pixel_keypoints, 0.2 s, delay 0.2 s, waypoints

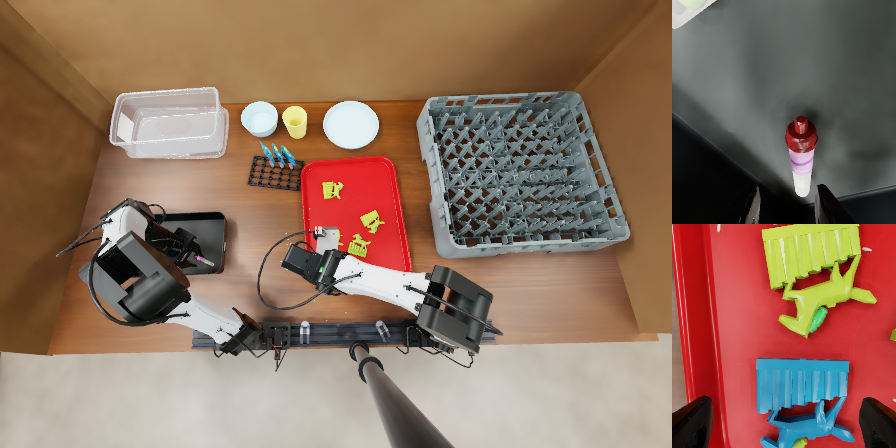R -27 102 849, -3 -5 100, 100 -1 3, 67. L -395 100 865, 25 45 86, 48 -83 30, 27. Camera 895, 0 -31 -95

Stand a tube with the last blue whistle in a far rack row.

R491567532477556530510555525 L333528508369539509358564507
